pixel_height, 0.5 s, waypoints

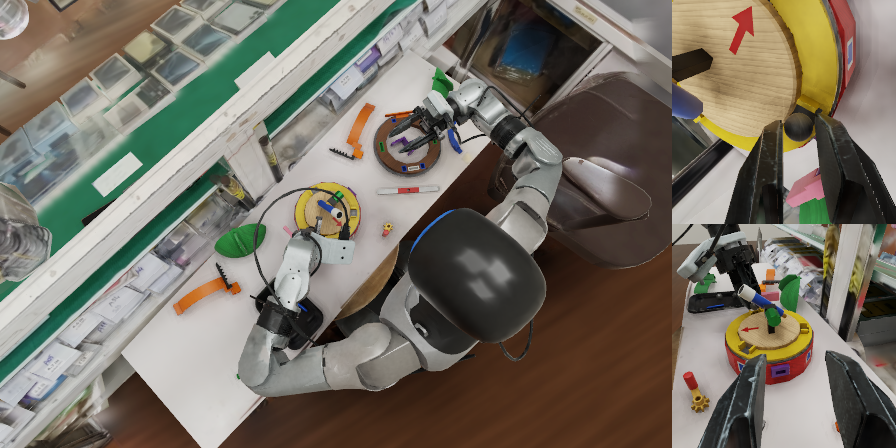R 124 759 358, -85 16 -50, -50 0 87, 31. L -50 847 186, 8 91 42, -18 42 -89, 15. Camera 919, 0 97 24, 100 0 0

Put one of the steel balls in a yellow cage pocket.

R398142160500500500501 L313235065500500500485
